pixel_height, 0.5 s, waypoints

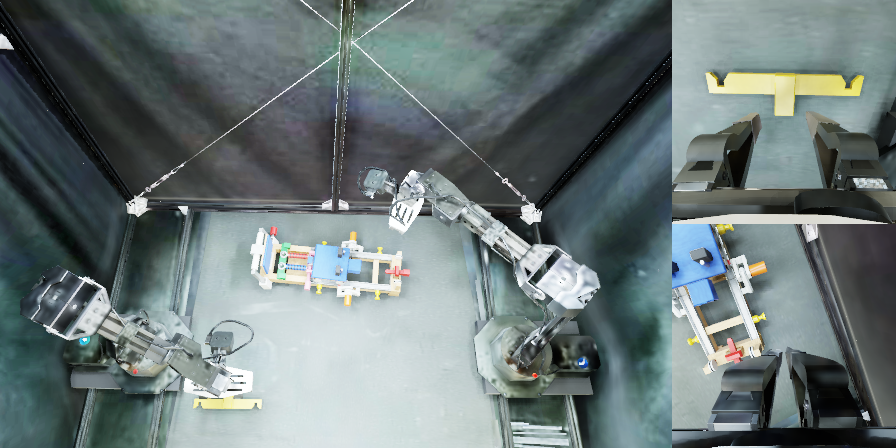R 186 1024 523, -14 98 15, 40 -9 91, 2. L -232 1192 121, 0 100 0, -100 0 -1, 43. Camera 1236, 3 90 44, 100 -3 0

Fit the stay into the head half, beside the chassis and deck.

R398216213500500500499 L229393013500500500501
